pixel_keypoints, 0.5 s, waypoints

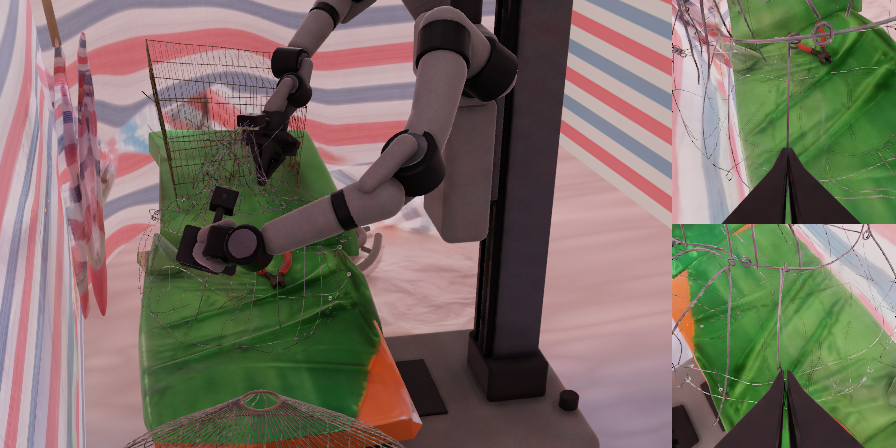R -143 -86 2004, -19 96 -21, -91 -9 41, 2. L -216 60 1817, -5 18 98, 97 26 1, 1. Base. Camera 1066, 0 -90 -44

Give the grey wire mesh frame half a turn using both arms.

R437331494429418494421417493 L371513493379532494370528494 B500500500
